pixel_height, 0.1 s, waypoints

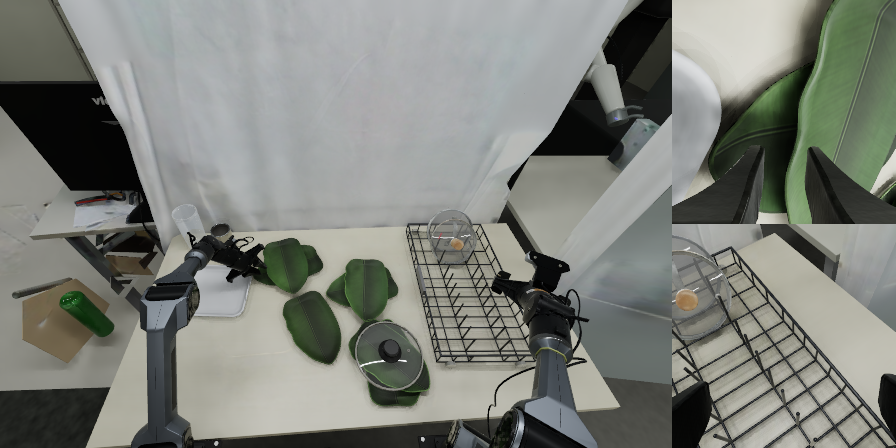R 482 641 410, 39 65 65, 86 0 -52, 100. L -239 869 627, 51 80 30, 69 -60 42, 25. Camera 913, 2 72 70, 100 -3 0

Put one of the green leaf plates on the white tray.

R525290273500499499500 L261267046502500499499
